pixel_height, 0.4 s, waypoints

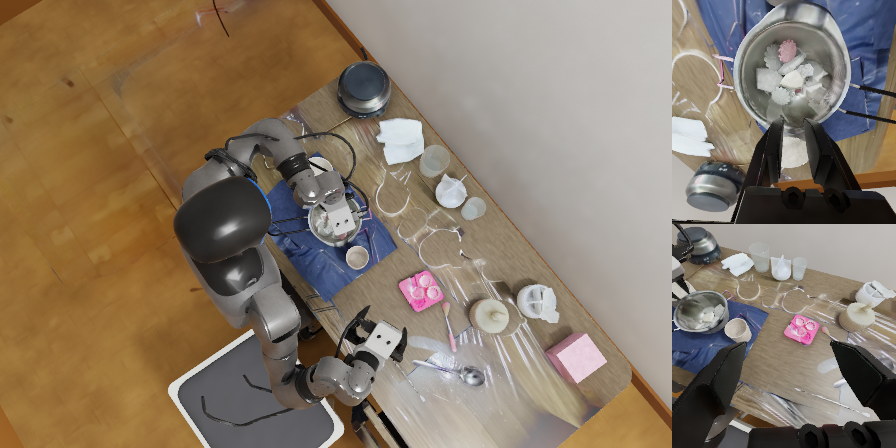R 101 977 2, 41 58 70, 85 3 -52, 82. L -14 1072 271, -1 100 0, -93 -1 -37, 20. Camera 1182, 0 98 21, 100 0 0

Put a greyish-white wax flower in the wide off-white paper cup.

R385321205 L336210045530524504520
